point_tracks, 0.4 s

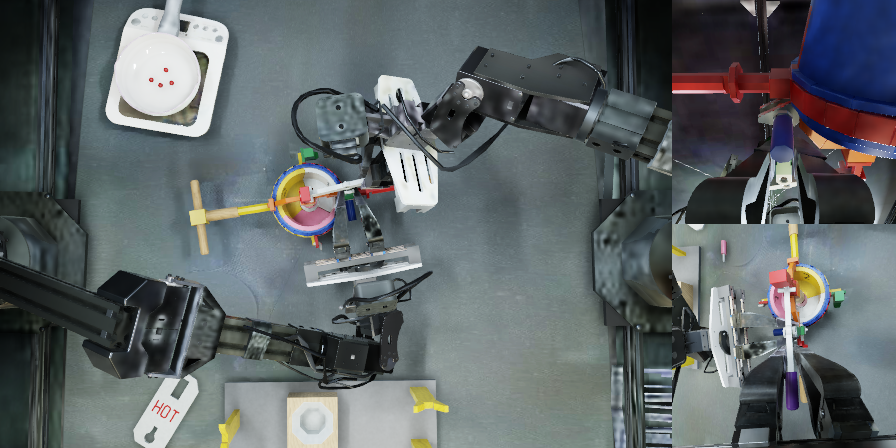R 38 -53 694, -44 34 83, -13 -94 32, 5. L 16 -39 742, -16 -98 -12, -99 17 -2, 9. Camera 849, 0 -7 -100
0: (423.5, 134.0, 0.595)
1: (368.7, 190.0, 0.690)
2: (365.7, 170.8, 0.698)
10: (363.3, 283.5, 0.756)
11: (337.6, 196.0, 0.741)
12: (359.6, 192.3, 0.742)

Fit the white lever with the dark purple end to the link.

0: (428.7, 141.9, 0.601)
1: (368.6, 188.5, 0.698)
2: (365.8, 173.1, 0.702)
10: (363.3, 283.4, 0.756)
11: (340.9, 195.5, 0.742)
12: (356.1, 192.9, 0.742)
